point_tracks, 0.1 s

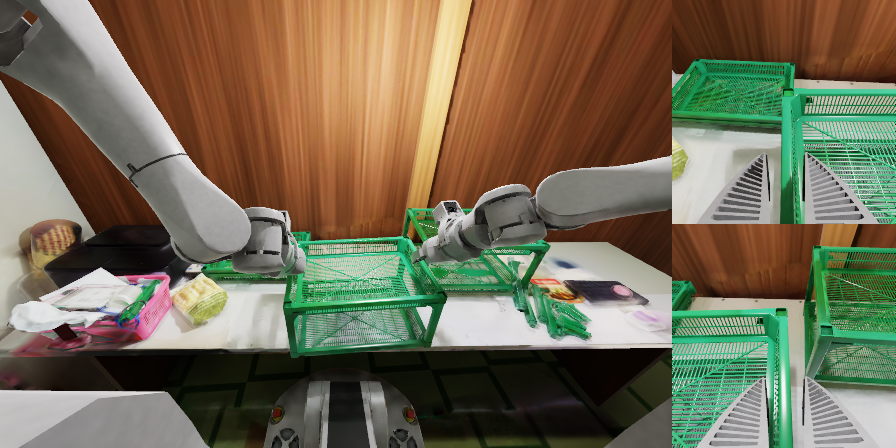R 252 104 670, -5 35 93, 100 -4 7, 41. L -128 118 646, -6 29 96, 100 -4 8, 40. Base. Camera 659, 0 -87 -50
0: (442.2, 249.3, 0.558)
1: (412.1, 260.1, 0.668)
2: (432.4, 258.9, 0.673)
10: (283.8, 260.2, 0.531)
11: (301.2, 265.5, 0.648)
12: (279.6, 266.7, 0.643)
base: (0.000, 0.000, 0.000)

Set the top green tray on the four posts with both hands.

0: (442.6, 245.9, 0.552)
1: (411.7, 257.3, 0.662)
2: (432.5, 256.2, 0.667)
10: (284.1, 257.4, 0.524)
11: (302.1, 263.3, 0.641)
12: (279.7, 264.5, 0.637)
